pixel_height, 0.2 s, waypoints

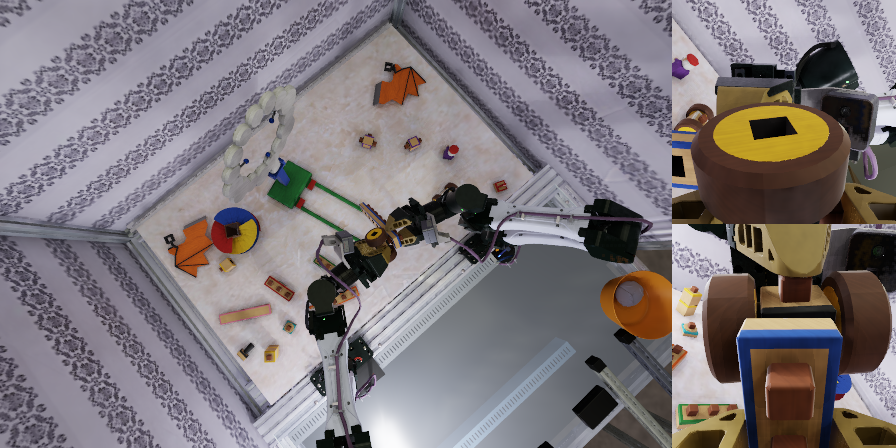R 130 729 55, -89 0 -45, -38 -53 76, 31. L 99 695 21, 80 3 60, 34 -85 -41, 42. Camera 950, -1 99 11, 100 1 0

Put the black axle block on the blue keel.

R388232225501499500469 L381247255500500500458
